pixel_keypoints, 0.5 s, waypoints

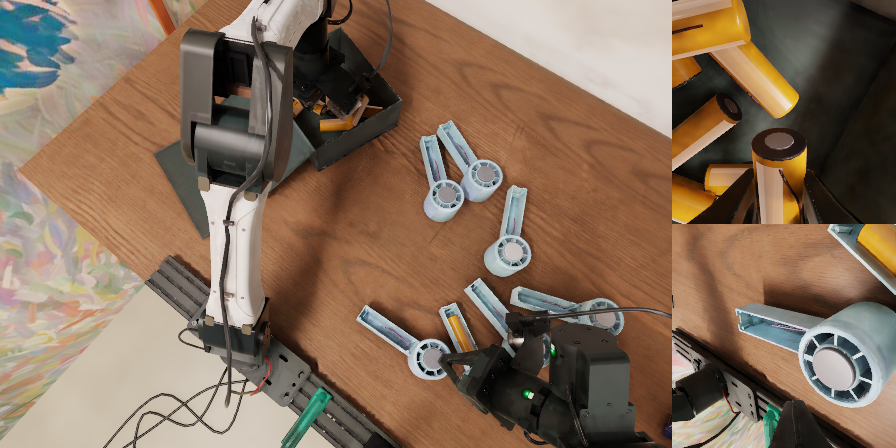R 151 184 567, -56 -12 82, 60 63 50, 0. L -41 -216 747, -1 35 94, -60 75 -29, 21. Camera 704, -1 -33 -94

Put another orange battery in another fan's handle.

R696769499609701498616712498 L476225458475308471486291465
